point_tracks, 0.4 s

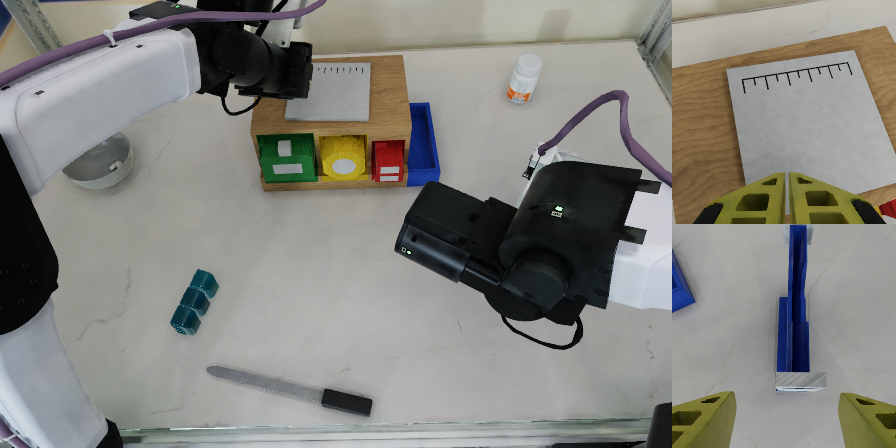R 210 16 520, 38 -15 91, 88 38 -30, 50. L -54 -203 652, 32 -15 94, 94 15 -29, 0. Camera 619, -5 -54 -84
0: (523.4, 262.2, 0.410)
1: (494.1, 226.2, 0.530)
2: (556.9, 250.3, 0.509)
10: (256.7, 64.5, 0.539)
11: (304.1, 79.2, 0.649)
12: (291.0, 78.4, 0.655)

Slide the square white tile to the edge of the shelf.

0: (527.8, 262.5, 0.404)
1: (498.1, 228.0, 0.525)
2: (562.6, 252.6, 0.502)
10: (256.8, 64.6, 0.539)
11: (304.2, 79.3, 0.649)
12: (291.1, 78.5, 0.655)
